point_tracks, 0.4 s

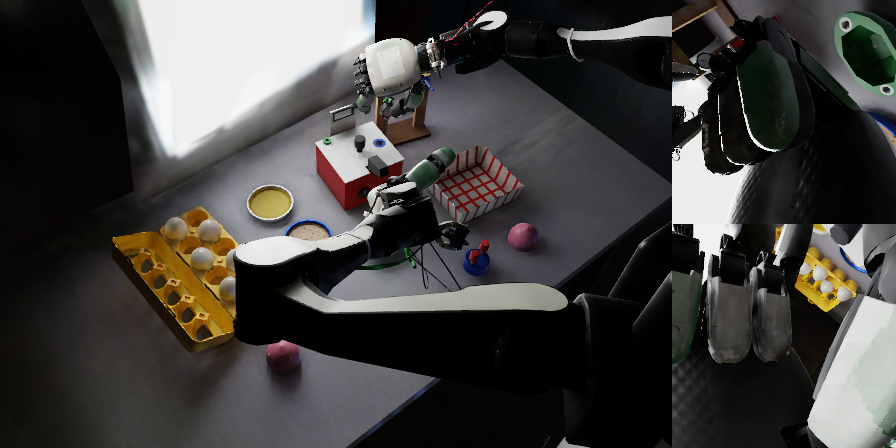R 83 -213 1213, -17 77 62, 97 3 22, 40, tips 36 103 79, 40 38 84, 23 72 13, 39 70 1, 56 70 -11. L 159 -91 1094, 39 -82 42, -42 24 87, 89, tips 18 -131 78, 18 -16 83, 15 -74 14, 32 -74 2, 48 -75 -9. Camera 959, 0 -63 -78
0: (394.8, 50.2, 1.139)
1: (365.1, 108.9, 1.206)
2: (395.6, 111.2, 1.220)
3: (0.036, 0.103, 0.079)
4: (0.040, 0.038, 0.084)
5: (0.023, 0.072, 0.013)
6: (0.039, 0.070, 0.001)
7: (0.056, 0.070, -0.011)
10: (405.3, 228.7, 1.044)
11: (413.2, 179.9, 1.141)
12: (448.6, 159.5, 1.046)
13: (0.018, -0.131, 0.078)
14: (0.018, -0.016, 0.083)
15: (0.015, -0.074, 0.014)
16: (0.032, -0.074, 0.002)
17: (0.048, -0.075, -0.009)

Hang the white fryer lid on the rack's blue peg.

0: (393.3, 56.2, 1.157)
1: (353.5, 113.4, 1.195)
2: (387.3, 125.2, 1.200)
4: (0.040, 0.039, 0.084)
10: (366.2, 233.2, 1.020)
11: (389.5, 188.6, 1.117)
12: (432.4, 187.4, 1.037)
13: (0.018, -0.129, 0.078)
14: (0.018, -0.017, 0.083)
